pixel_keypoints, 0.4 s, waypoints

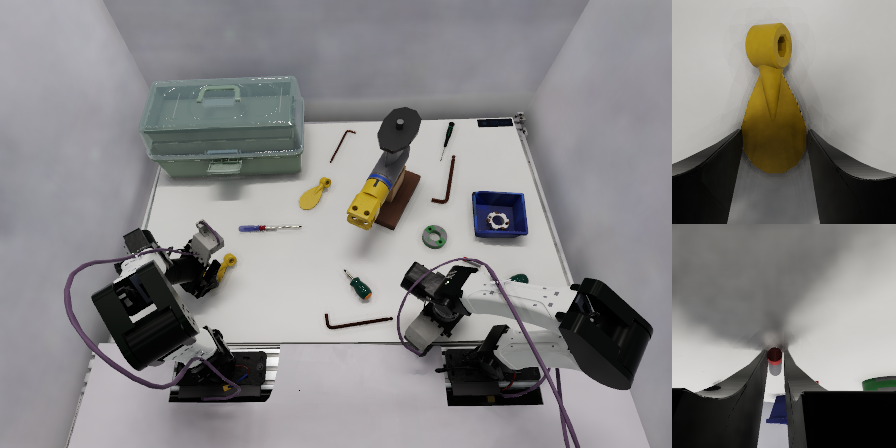R 283 195 958, 18 36 91, -71 -59 38, 12. L -320 133 1000, 45 -1 89, 72 59 -36, 52. Camera 946, -2 -50 -87

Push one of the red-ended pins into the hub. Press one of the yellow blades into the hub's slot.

R621598475620617481613609476 L335584478378581488370569473
